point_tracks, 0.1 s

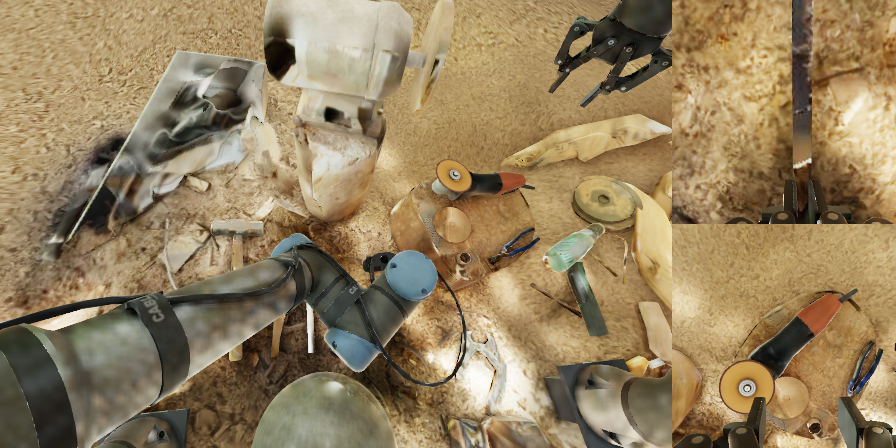R 409 -228 476, -5 42 91, 82 53 -20, 52. L 109 220 685, -1 45 89, 99 -11 7, 11. Camera 796, 5 -41 -91
0: (645.4, 16.3, 0.367)
1: (551.1, 83.7, 0.483)
2: (592.0, 101.7, 0.468)
10: (388.2, 302.3, 0.578)
11: (385.5, 311.0, 0.686)
12: (373.4, 312.6, 0.684)

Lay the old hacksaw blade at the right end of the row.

0: (645.7, 16.4, 0.367)
1: (551.2, 83.8, 0.483)
2: (591.9, 101.7, 0.469)
10: (381.5, 303.5, 0.602)
11: (378.2, 312.4, 0.709)
12: (370.5, 313.1, 0.708)
